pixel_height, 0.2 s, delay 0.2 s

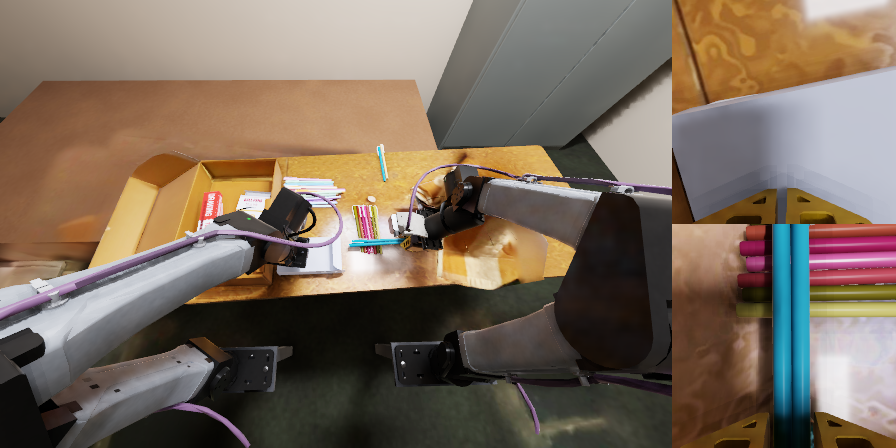R 183 529 228, -49 87 5, -4 -8 100, 14. L -102 524 190, 5 96 27, 99 -1 -15, 0. Camera 565, 1 89 46, 100 -1 0

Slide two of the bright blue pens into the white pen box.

R402247031490501503496 L292257031496500502500
